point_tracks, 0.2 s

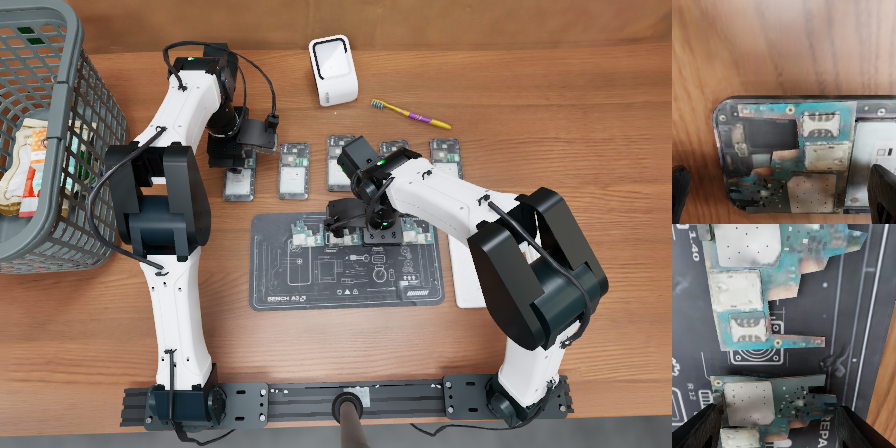R 80 11 801, 0 31 95, -3 -95 31, 53. L -209 -152 857, -1 30 96, 0 96 -30, 82. Camera 783, 0 -32 -95
0: (383.6, 208.7, 0.687)
1: (378.0, 247.9, 0.790)
2: (375.9, 212.0, 0.812)
10: (221.4, 120.6, 0.743)
11: (234.6, 173.8, 0.842)
12: (237.9, 129.8, 0.872)

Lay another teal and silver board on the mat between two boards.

0: (383.6, 208.7, 0.687)
1: (378.0, 247.0, 0.791)
2: (375.9, 212.9, 0.812)
10: (221.4, 120.6, 0.743)
11: (234.7, 173.0, 0.842)
12: (237.9, 130.6, 0.872)
